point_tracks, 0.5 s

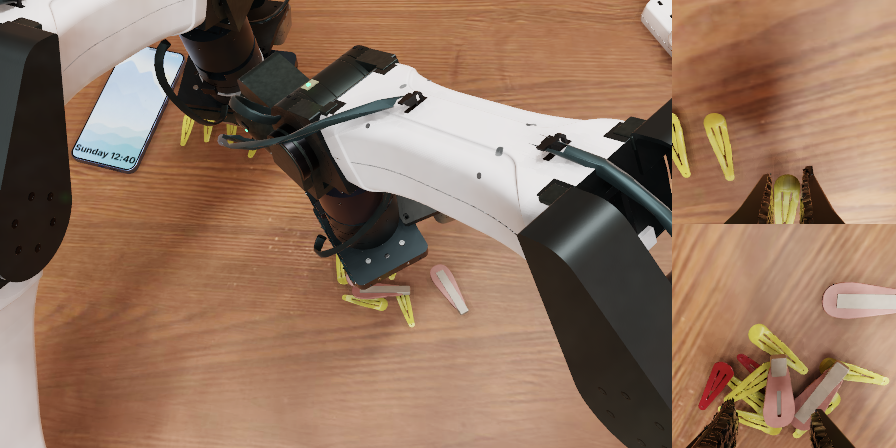R 36 25 712, 15 36 92, 45 80 -39, 35. L -79 -106 791, 10 32 94, 98 14 -15, 12. Camera 699, -6 -44 -90
0: (359.5, 201.5, 0.601)
1: (361.6, 227.4, 0.723)
2: (389.8, 276.4, 0.701)
10: (232.4, 59.7, 0.678)
11: (274.1, 122.7, 0.789)
12: (243.9, 119.0, 0.794)

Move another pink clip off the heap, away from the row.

0: (357.8, 201.6, 0.601)
1: (360.4, 226.7, 0.723)
2: (388.9, 276.4, 0.701)
10: (228.8, 42.0, 0.684)
11: (261.9, 99.0, 0.799)
12: (242.9, 98.6, 0.800)
